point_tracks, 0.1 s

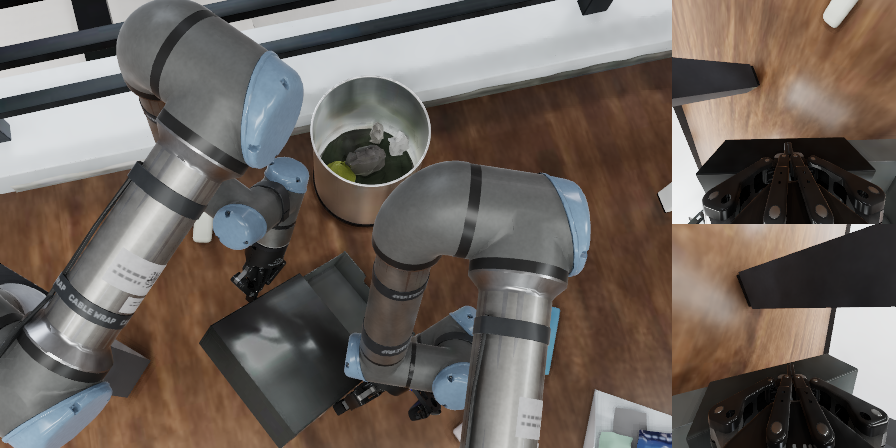R 9 349 1364, -75 56 37, -40 7 -91, 0. L -167 144 1418, -27 74 61, 65 -33 69, 1. Camera 1597, 0 -27 -96
0: (389.3, 377.5, 1.320)
1: (342.6, 406.1, 1.374)
2: (338.4, 409.3, 1.355)
10: (264.2, 253.3, 1.345)
11: (255.0, 294.9, 1.425)
12: (247.4, 299.1, 1.411)

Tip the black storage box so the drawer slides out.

0: (389.1, 374.6, 1.319)
1: (342.2, 402.7, 1.374)
2: (338.0, 406.0, 1.355)
10: (265.2, 255.9, 1.343)
11: (256.2, 298.1, 1.422)
12: (248.8, 302.2, 1.408)
